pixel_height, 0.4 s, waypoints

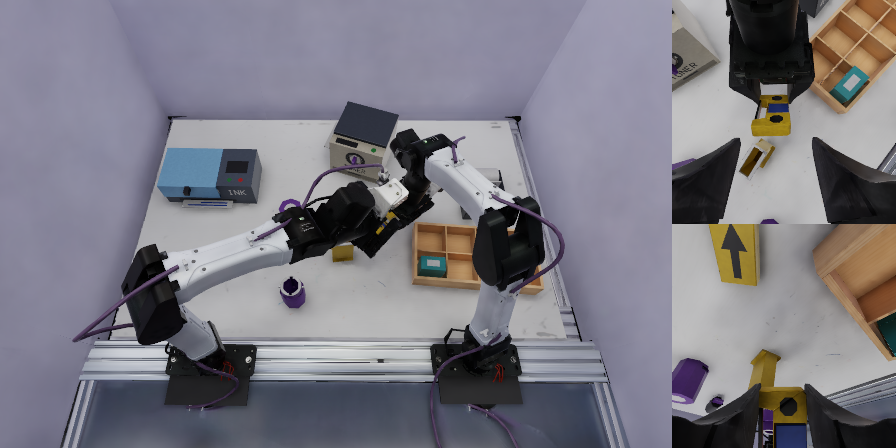R 122 846 454, -14 99 -3, 64 7 -77, 45. L 74 754 399, 60 59 54, 62 8 -78, 73. Camera 957, -1 88 47, 100 1 0

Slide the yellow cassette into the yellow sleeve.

R388222111500500500455 L373223191499499500501
